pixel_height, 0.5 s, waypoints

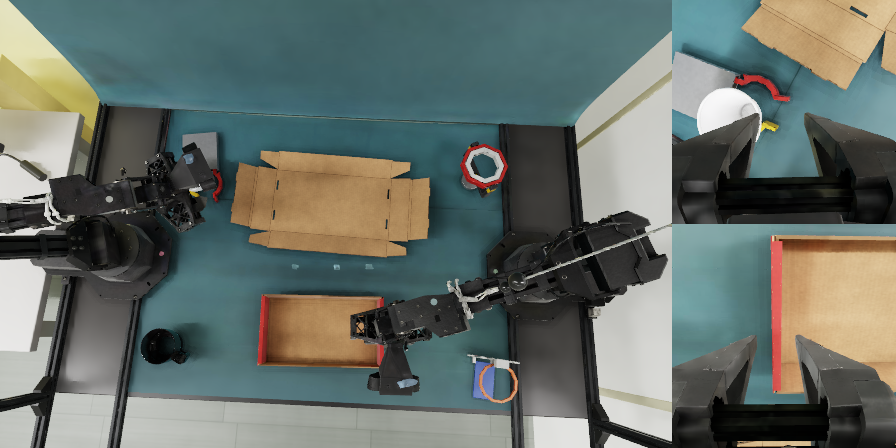R 103 925 1, -2 99 -11, -100 -2 2, 29. L -285 868 288, 28 90 34, 44 20 -88, 34. Camera 1026, 0 97 24, 100 0 0

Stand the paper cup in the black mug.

R385332098499501500501 L186191130505510511501
